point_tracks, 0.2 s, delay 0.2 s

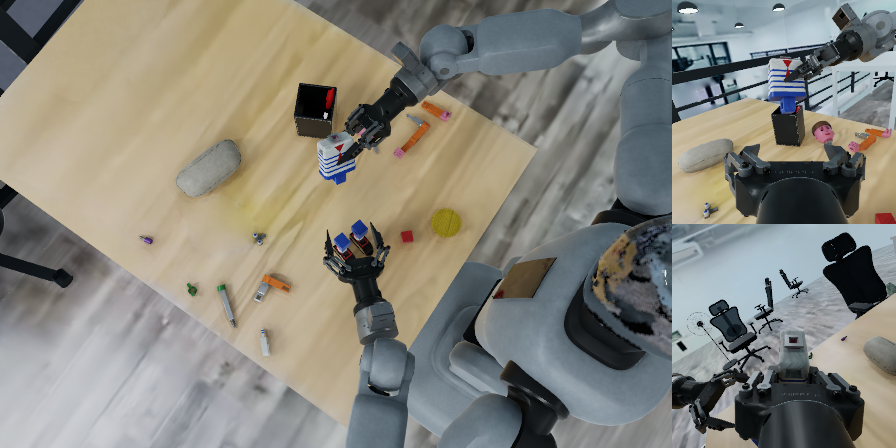R 1 -137 1162, -73 68 10, -48 -61 63, 34. L 27 6 1194, -22 -85 47, 97 -16 16, 91. Camera 1356, -1 -22 -97
0: (380.5, 114.2, 1.149)
1: (343.2, 163.2, 1.145)
2: (330.3, 148.8, 1.178)
10: (363.2, 279.2, 1.137)
11: (375.1, 222.6, 1.202)
12: (322.9, 231.5, 1.185)

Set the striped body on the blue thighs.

0: (383.7, 130.1, 1.135)
1: (343.0, 176.0, 1.150)
2: (337.7, 169.8, 1.161)
10: (366.4, 299.0, 1.158)
11: (379.1, 243.2, 1.225)
12: (327.5, 252.4, 1.213)
